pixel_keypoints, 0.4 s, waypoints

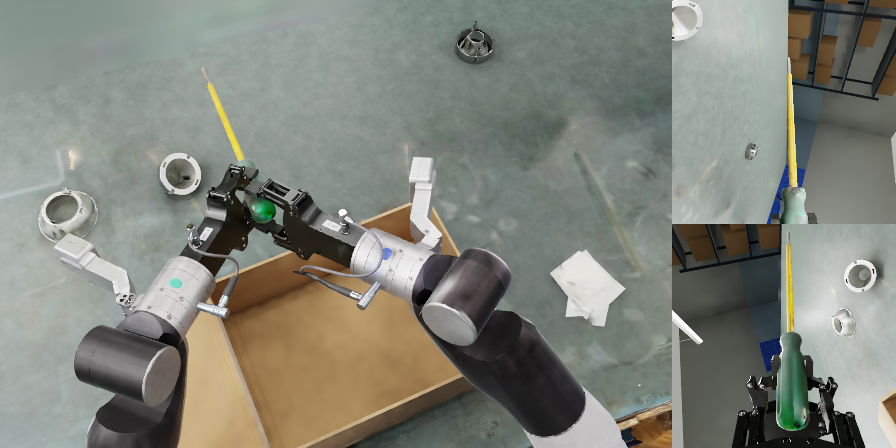R -80 -17 790, -82 -35 46, 11 68 72, 51. L -103 -43 815, 37 -70 61, -11 -68 -72, 26. Camera 967, 0 -44 -90

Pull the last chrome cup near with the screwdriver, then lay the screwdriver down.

R515533499422445501434506497 L365557500412437511416455489
